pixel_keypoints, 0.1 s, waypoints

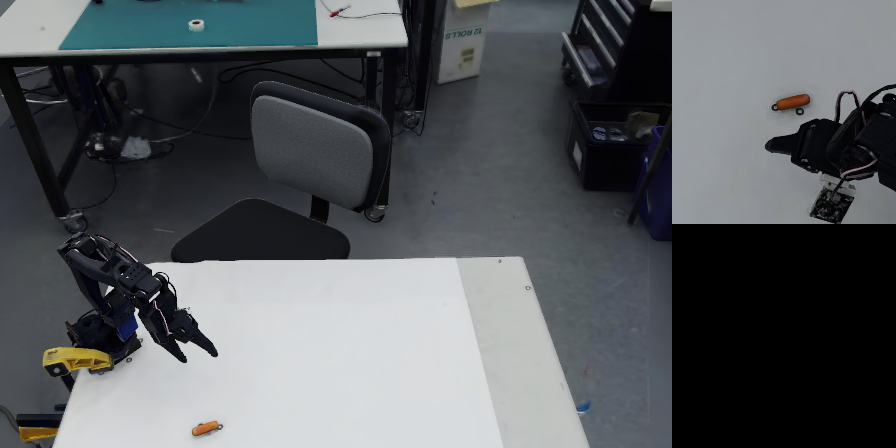R -255 233 1057, 27 82 51, -95 15 27, 55. Camera 949, -1 -74 -67

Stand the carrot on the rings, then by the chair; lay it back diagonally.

R335640492377713496345719489
